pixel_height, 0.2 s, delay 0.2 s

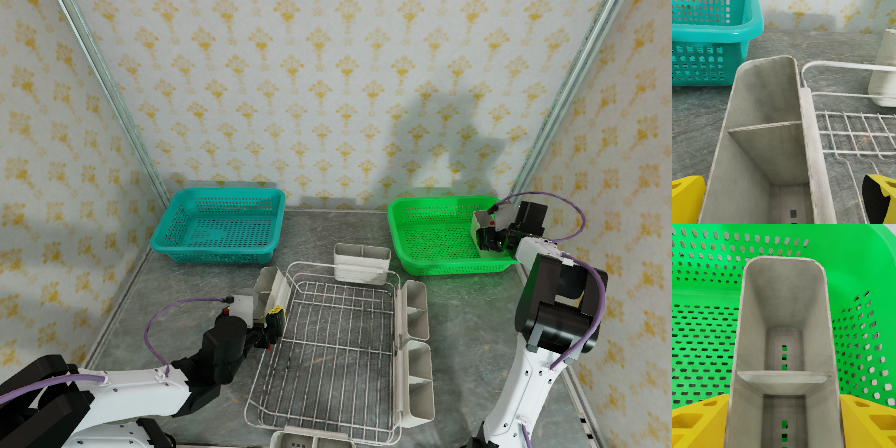R 447 712 646, 5 64 77, 99 -13 4, 51. L -178 703 404, 21 35 91, 98 -14 -17, 78. Camera 810, 0 72 70, 100 0 0

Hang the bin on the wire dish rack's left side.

R498223151510499496459 L253301160512499485501
